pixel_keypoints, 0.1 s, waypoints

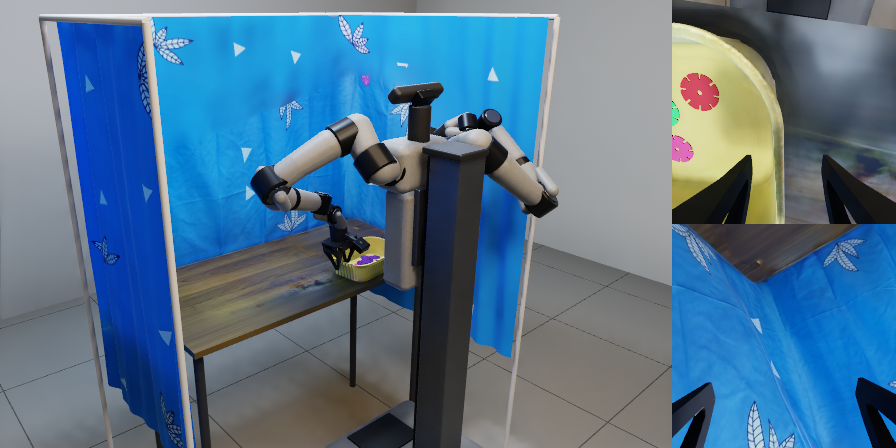R 282 -233 1916, -48 38 79, -88 -21 -43, 89. L 18 127 1885, 9 91 42, -67 36 -65, 44. Camera 824, 0 -94 -34

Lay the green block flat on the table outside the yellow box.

L502509501497565500512551503
